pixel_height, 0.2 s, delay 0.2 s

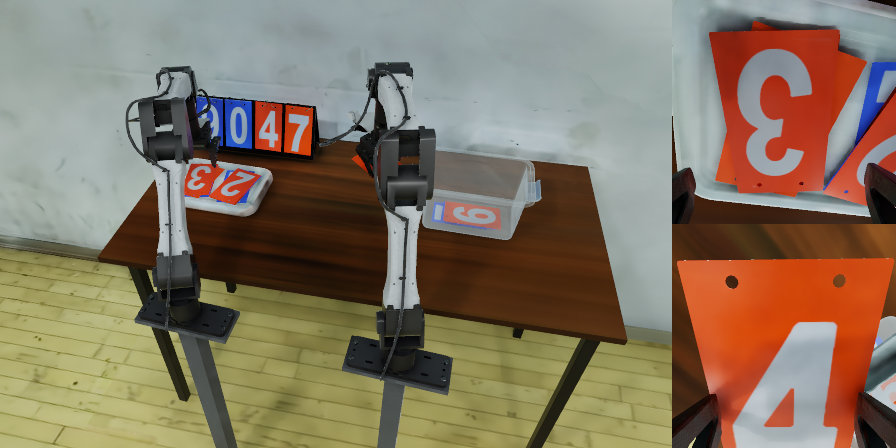R 108 749 1018, 0 99 15, 78 -10 62, 74. L -381 862 1185, 0 100 -1, 100 0 -4, 97. Camera 943, 0 68 74, 100 0 0

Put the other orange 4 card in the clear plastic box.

R409163192500476493497 L196162081500500500501
